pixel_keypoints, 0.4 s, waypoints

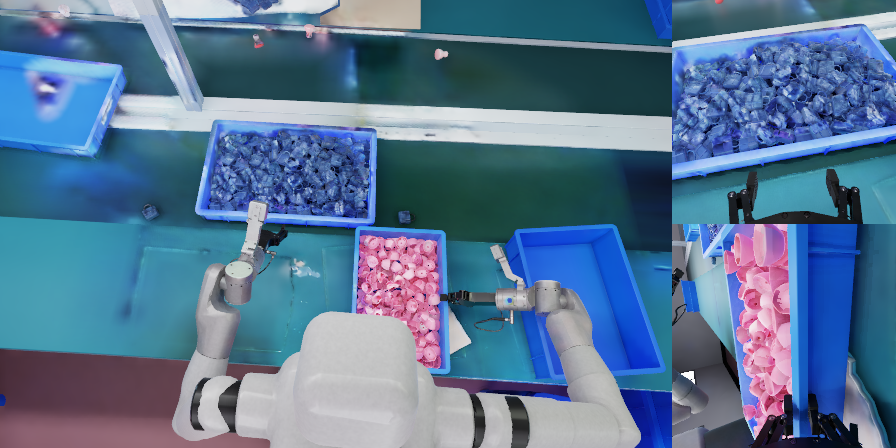R 304 205 1226, -87 7 49, 48 38 79, 15. L -184 8 1217, 14 -50 86, 98 19 -4, 70. Camera 1276, 2 -40 -91

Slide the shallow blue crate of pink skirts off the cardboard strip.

R650608477605607490607609480
